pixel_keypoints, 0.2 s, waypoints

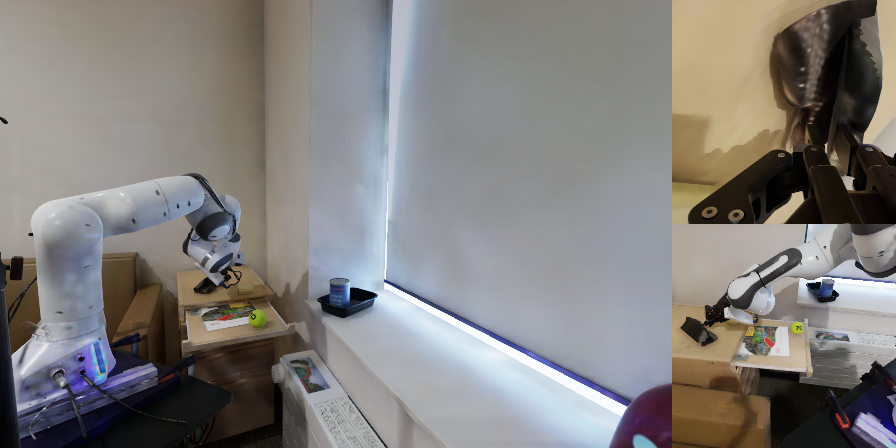R -561 255 1563, -43 61 67, -74 -66 12, 19. Camera 524, 2 -99 -13

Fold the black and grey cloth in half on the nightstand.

R386561500385587499377575501
